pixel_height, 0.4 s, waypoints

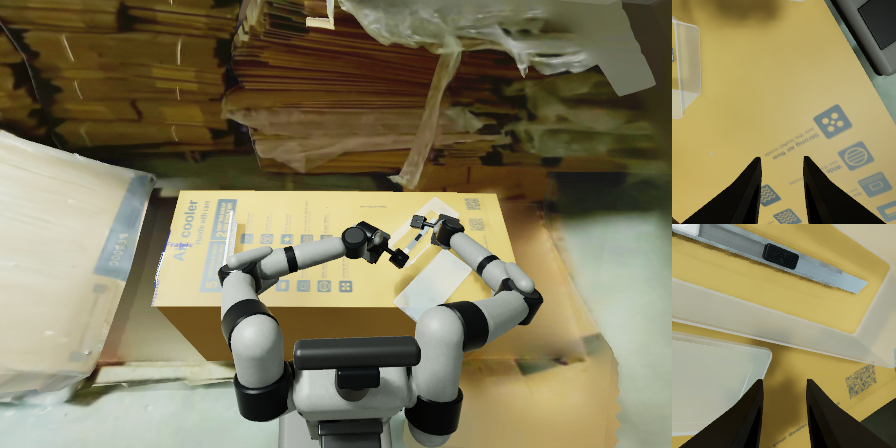R 380 1117 697, 13 93 35, 33 -37 87, 26. L 137 1044 575, 12 99 5, -57 11 -81, 26. Camera 1221, 2 83 55, 100 -2 0

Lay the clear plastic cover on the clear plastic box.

R440244109495509523501 L361262207497492505501
